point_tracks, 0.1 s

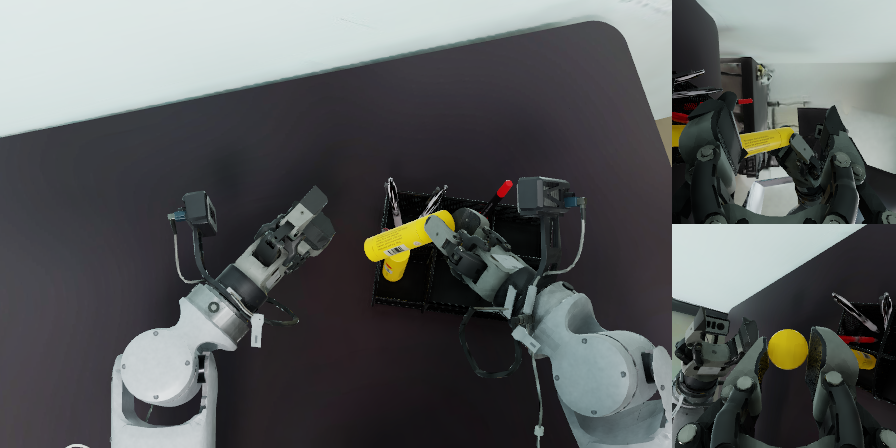R 119 1 948, -60 -59 54, 66 2 75, 32. L -21 -19 958, 66 -72 20, -1 -28 -96, 64. Camera 1164, 0 -28 -96
0: (518.2, 291.9, 0.883)
1: (428.6, 224.2, 0.929)
2: (454.6, 225.1, 0.968)
10: (245.1, 285.0, 0.933)
11: (316.1, 196.1, 0.918)
12: (318.1, 218.1, 0.998)

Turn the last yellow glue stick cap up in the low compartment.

0: (514.2, 293.7, 0.871)
1: (433.8, 228.4, 0.936)
2: (445.9, 226.9, 0.949)
10: (245.2, 285.1, 0.933)
11: (316.3, 196.2, 0.917)
12: (318.2, 218.0, 0.998)
